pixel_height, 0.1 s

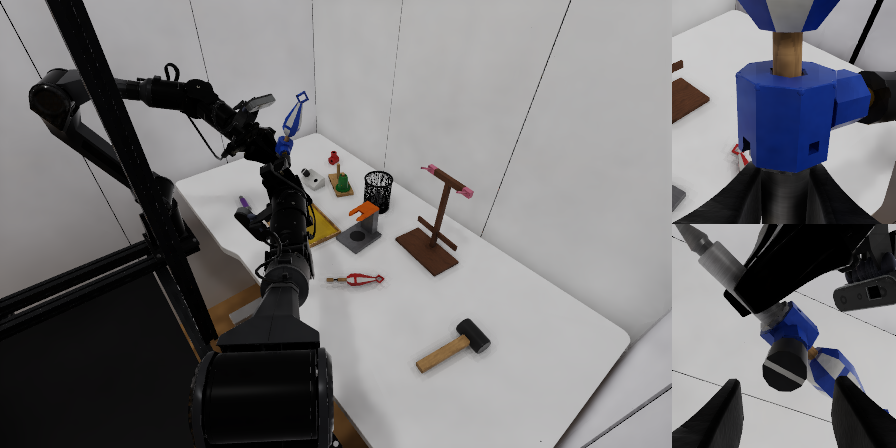R -90 367 553, -13 -7 99, -42 -90 -11, 40. L -117 392 638, 79 41 -45, -41 -20 -89, 18. Camera 696, 0 67 75, 100 0 0

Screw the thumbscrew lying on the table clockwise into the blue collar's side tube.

R285171326511501510501 L279160304500500500482
